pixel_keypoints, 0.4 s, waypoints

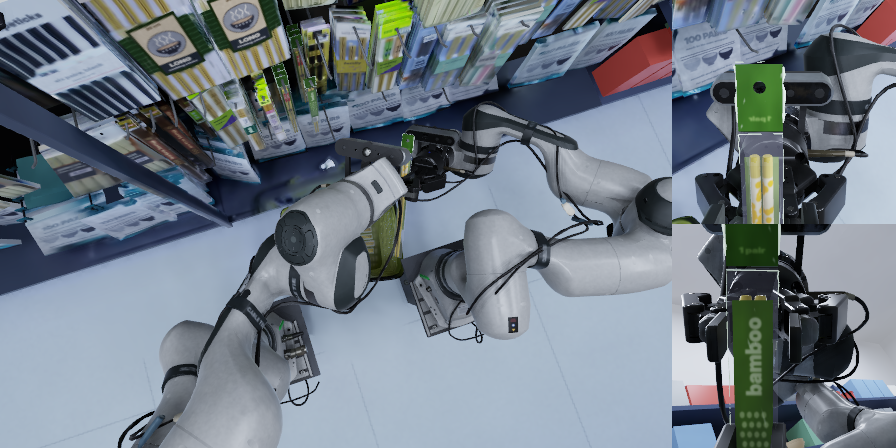R 149 -75 785, -52 46 -72, -85 -27 45, 21. L 130 -97 730, 52 -34 79, 85 27 -45, 42. Camera 1514, 1 -14 -99

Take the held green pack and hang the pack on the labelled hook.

R587420500573450506563448494 L543447529583430523553420526
